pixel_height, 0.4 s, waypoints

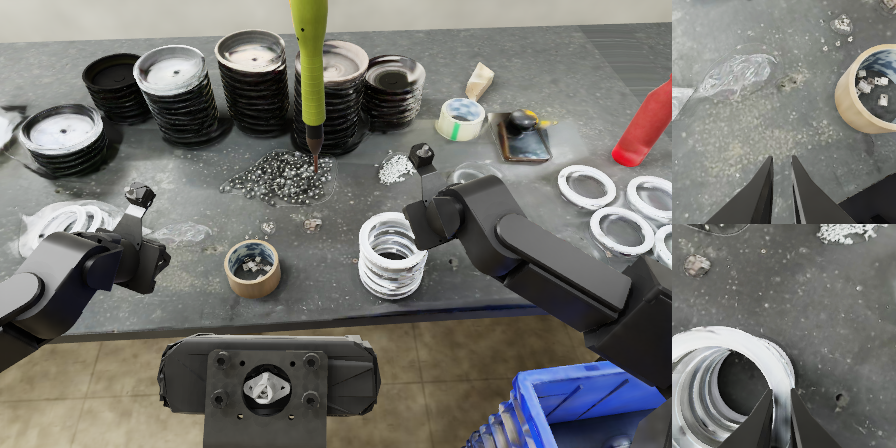R 132 552 443, -22 85 48, 91 0 41, 11. L -265 572 394, 22 79 57, 93 0 -36, 12. Camera 665, 0 78 63, 100 0 0

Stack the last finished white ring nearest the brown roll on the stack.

R419227113500500500516 L161259094500500500501
